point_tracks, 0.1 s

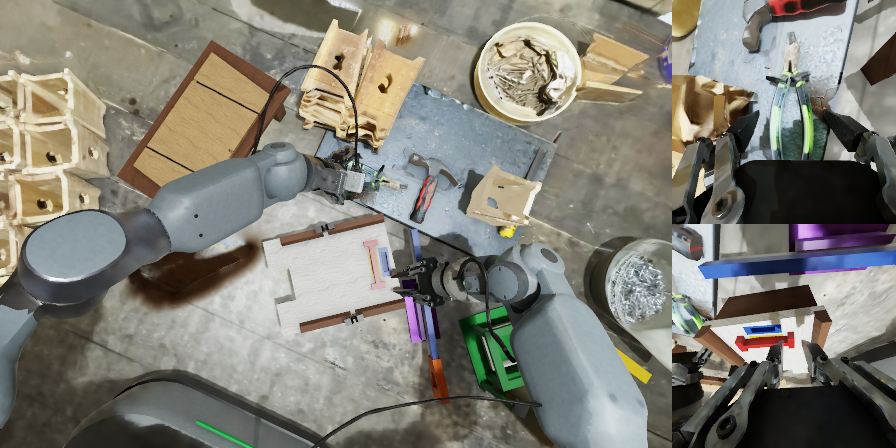R 125 124 837, -53 16 83, 15 98 -10, 27. L 51 -115 972, 51 -8 86, -20 96 20, 87. Camera 1003, 0 -9 -100
0: (439.4, 281.2, 0.738)
1: (394.3, 272.6, 0.839)
2: (398.1, 295.3, 0.835)
10: (331.3, 175.0, 0.869)
11: (352.8, 198.0, 0.983)
12: (362.0, 154.3, 0.961)

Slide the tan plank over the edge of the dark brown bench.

0: (439.4, 281.3, 0.738)
1: (394.3, 272.5, 0.840)
2: (398.2, 295.5, 0.835)
10: (324.6, 174.4, 0.847)
11: (347.2, 198.1, 0.961)
12: (356.6, 153.2, 0.939)
